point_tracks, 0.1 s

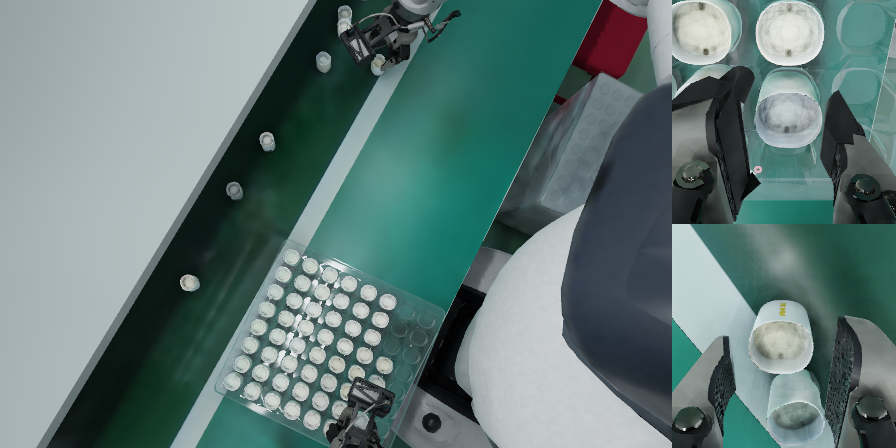R 87 -334 1041, -30 33 89, -49 -86 16, 43. L 44 348 903, 15 -14 98, 92 39 -8, 28. Camera 1011, 0 -18 -98
0: (404.0, 16.9, 0.933)
1: (387.1, 70.9, 1.036)
2: (371.5, 45.6, 1.046)
10: (353.3, 464.3, 0.786)
11: (374.0, 429.1, 0.902)
12: (348.4, 417.5, 0.905)

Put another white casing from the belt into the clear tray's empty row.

0: (404.1, 18.1, 0.937)
1: (387.4, 71.8, 1.039)
2: (371.8, 46.6, 1.050)
10: (353.2, 462.8, 0.794)
11: (366.2, 424.7, 0.910)
12: (355.8, 419.9, 0.912)
